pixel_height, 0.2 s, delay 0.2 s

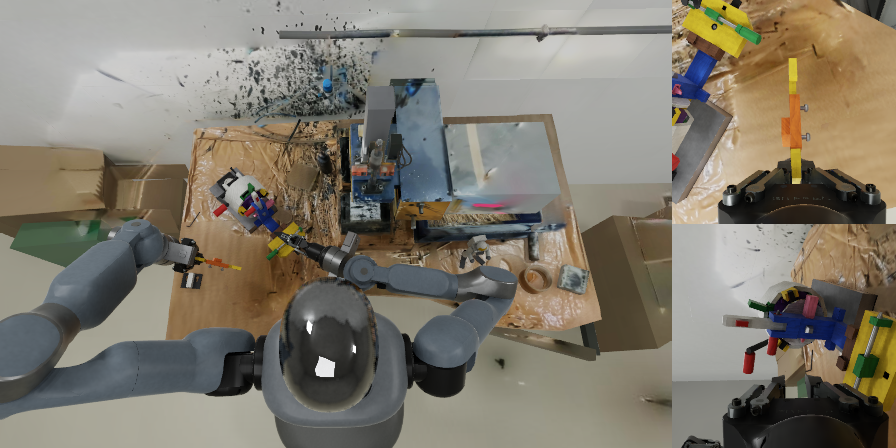R -186 1075 377, -83 31 47, 31 95 -7, 22. L -407 1068 300, 10 98 15, -22 17 -96, 9. Camera 1283, -1 93 36, 100 1 0

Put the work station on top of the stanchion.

R279235208500500500499 L205253230501489495491
